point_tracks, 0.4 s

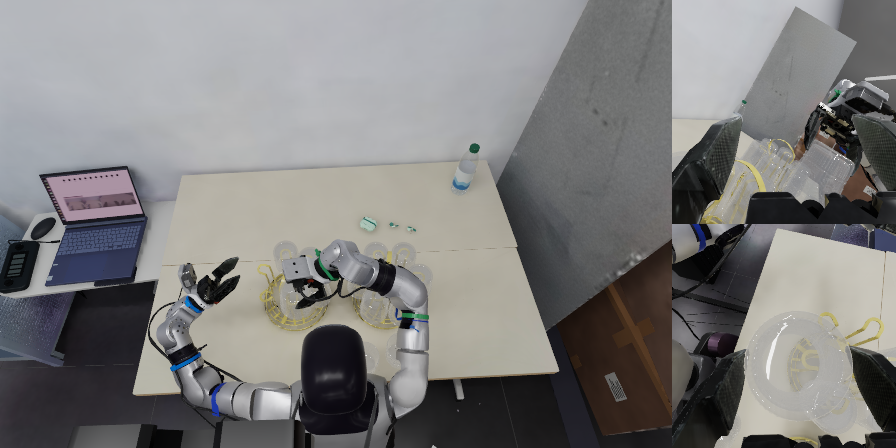R -98 159 894, -64 57 52, -31 -81 50, 71. L -237 107 900, 77 -64 -7, 26 41 -88, 81. Camera 1128, -3 -55 -83
0: (326.3, 265.5, 0.832)
1: (299.6, 309.5, 0.872)
2: (289.5, 274.8, 0.917)
10: (198.0, 301.1, 0.908)
11: (236.3, 280.9, 0.856)
12: (235.1, 258.9, 0.944)

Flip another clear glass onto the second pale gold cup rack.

0: (324.7, 264.6, 0.843)
1: (297.7, 304.2, 0.890)
2: (290.4, 275.7, 0.927)
10: (191.2, 302.0, 0.896)
11: (230.1, 280.7, 0.846)
12: (228.4, 258.7, 0.934)
